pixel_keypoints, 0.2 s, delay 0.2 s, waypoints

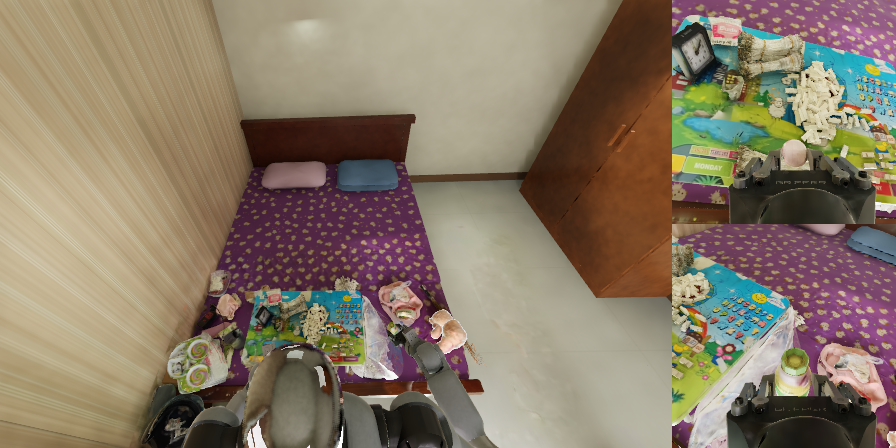R 249 465 1257, -25 0 97, 85 -48 22, 43. L -186 544 1217, 18 11 98, 96 -23 -16, 32. Camera 1607, -3 -70 -72

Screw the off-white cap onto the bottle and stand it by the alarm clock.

R555665515540653513542649507 L454693504465678507460680502
